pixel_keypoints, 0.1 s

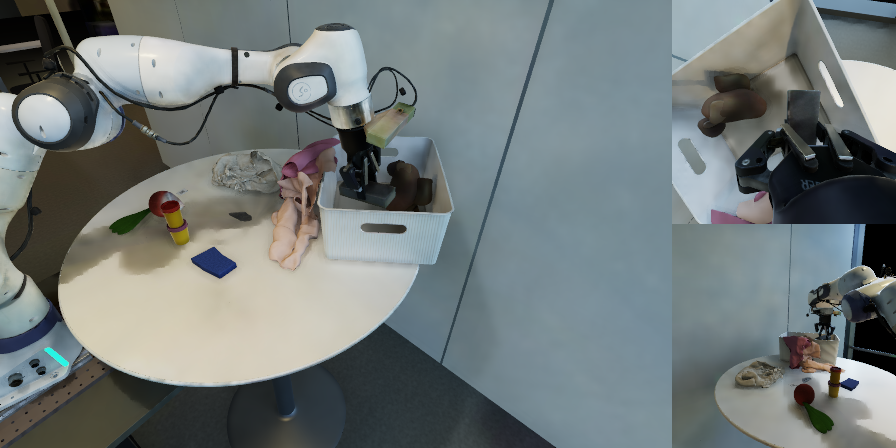R 73 -81 846, 21 77 60, -54 60 -59, 47. Camera 612, 0 -79 -62

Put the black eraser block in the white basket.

R525392522535455509531464536
